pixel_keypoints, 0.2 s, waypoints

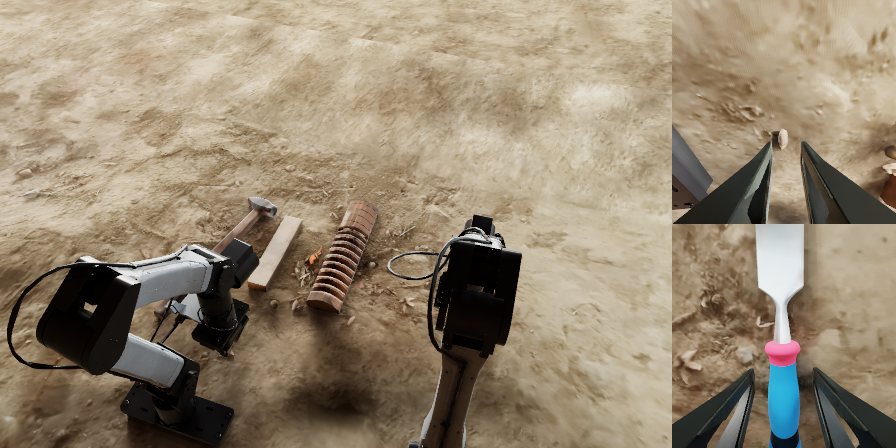R 255 177 1220, 5 54 84, 96 21 -19, 61. L -210 234 1157, 1 67 74, 43 -67 60, 31. Camera 1334, 0 -69 -72

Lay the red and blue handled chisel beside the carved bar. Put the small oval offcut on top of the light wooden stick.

R632588500605621499641635501 L384635509401671508384705505
